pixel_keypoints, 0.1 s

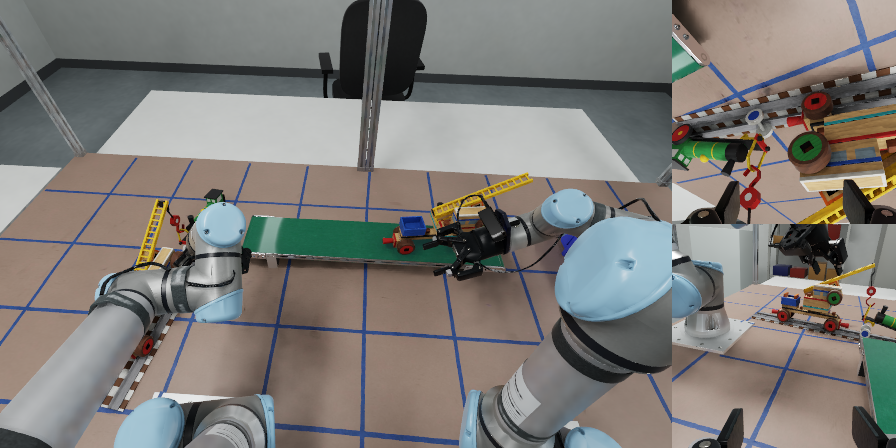R 227 86 838, -94 32 12, -19 -78 60, 72. L -333 61 830, -49 20 85, -55 69 -48, 72. Camera 897, 1 -67 -74

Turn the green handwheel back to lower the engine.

R642530500600576503588532498 L361531545344568544365521537
